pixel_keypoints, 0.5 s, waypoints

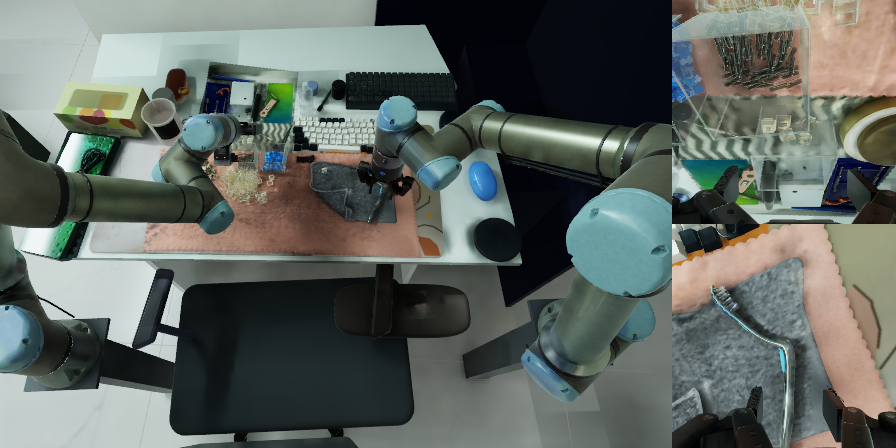R 119 -82 1109, 0 42 91, 93 34 -16, 51. L -270 -270 1190, 3 -26 96, -100 -5 2, 88. Camera 1031, 0 -41 -91

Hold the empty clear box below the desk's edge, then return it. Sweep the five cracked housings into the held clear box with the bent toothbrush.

R553387431528419441568440435 L383340419376337427417340427
